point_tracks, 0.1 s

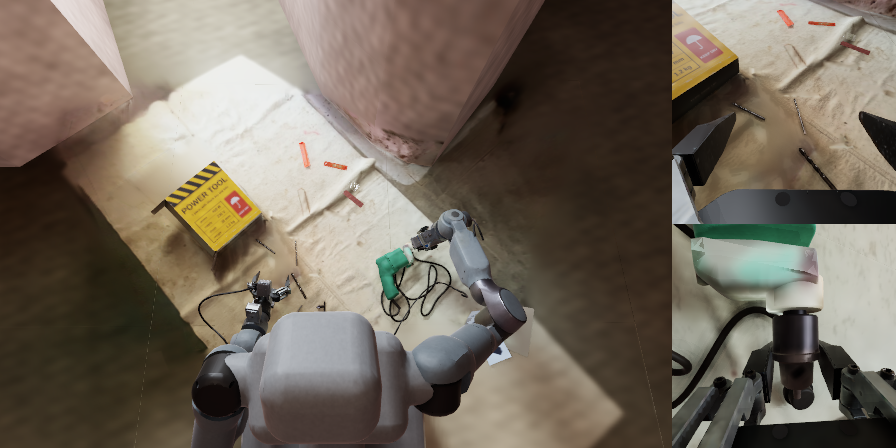R 335 80 1536, -18 26 95, -39 -90 17, 35. L -214 171 1317, 13 -61 78, 99 11 -7, 101. Camera 1539, -1 -29 -96
0: (430.7, 237.1, 1.422)
1: (421.4, 250.0, 1.531)
2: (415.5, 237.5, 1.540)
10: (265.0, 299.7, 1.223)
11: (291.6, 275.4, 1.313)
12: (257.4, 271.1, 1.321)

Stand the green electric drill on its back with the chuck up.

0: (430.0, 236.5, 1.412)
1: (419.0, 245.7, 1.524)
2: (416.8, 241.2, 1.528)
